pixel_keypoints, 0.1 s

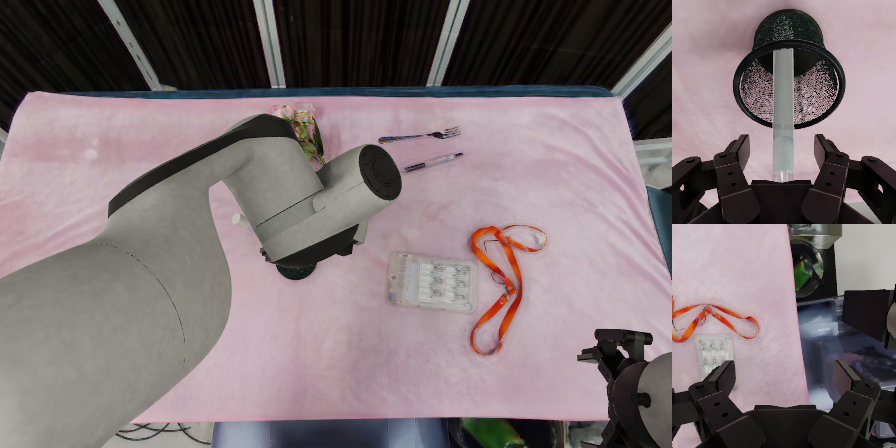R 288 201 494, 2 34 94, -15 93 -34, 85. L -114 16 771, -51 23 83, -15 92 -35, 58. Camera 850, -2 -35 -94

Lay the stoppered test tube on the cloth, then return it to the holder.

L465491498432547499440485499
